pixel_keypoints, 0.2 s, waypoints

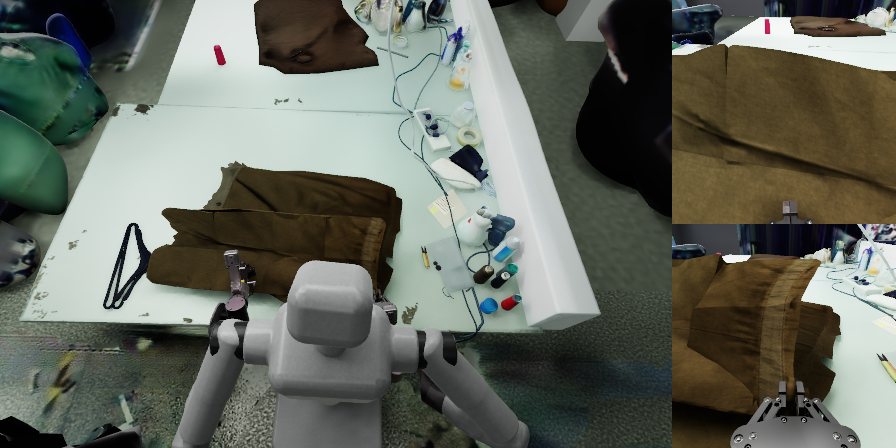R 141 242 1203, -13 -75 65, 99 -11 8, 11. L -335 145 1267, -15 -50 85, 99 -14 10, 0. Camera 1288, 2 -49 -87

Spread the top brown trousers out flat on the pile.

R548653500538605500543604500 L406592501411560501406561501
